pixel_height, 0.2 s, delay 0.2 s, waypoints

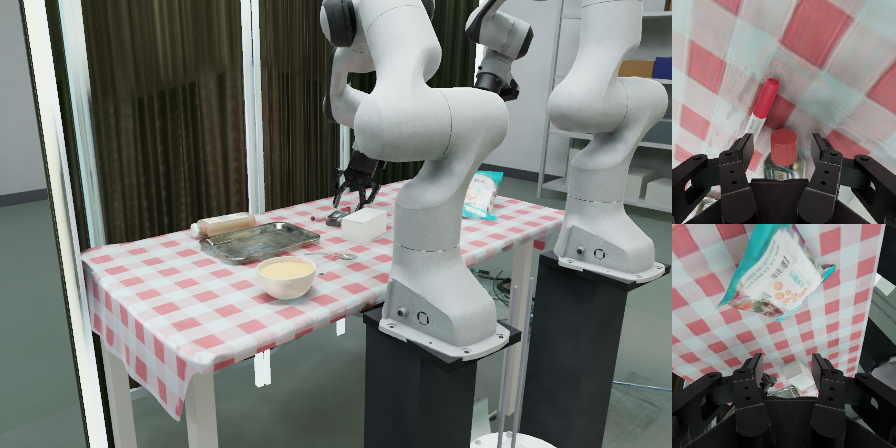R 386 236 1648, -39 82 -42, 44 -24 -87, 46. L 31 439 1538, -34 93 -13, 89 28 -35, 54. Camera 468, 0 30 95, 100 0 0

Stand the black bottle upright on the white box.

R471128231500501500499 L348207030500502499501
